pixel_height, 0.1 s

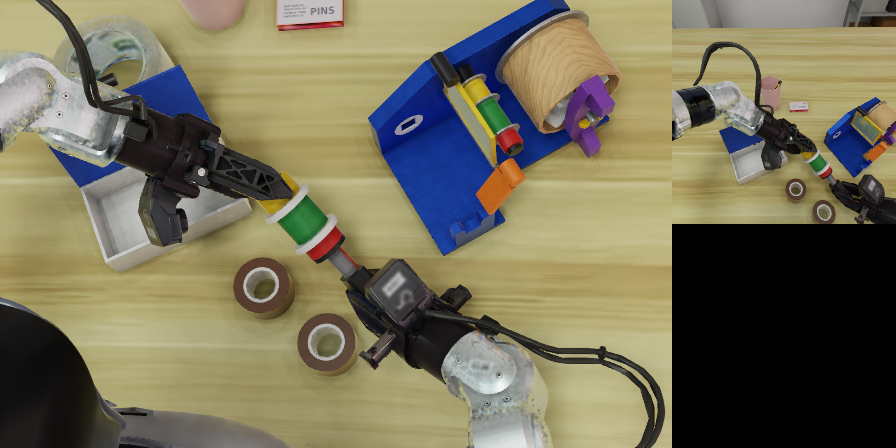R -94 820 207, -65 48 59, -70 -6 -72, 20. L -169 758 279, 75 63 -18, 56 -76 -33, 46. Camera 877, -14 94 31, 99 14 0

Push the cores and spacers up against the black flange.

R365288057500500500480 L239175136501500500499
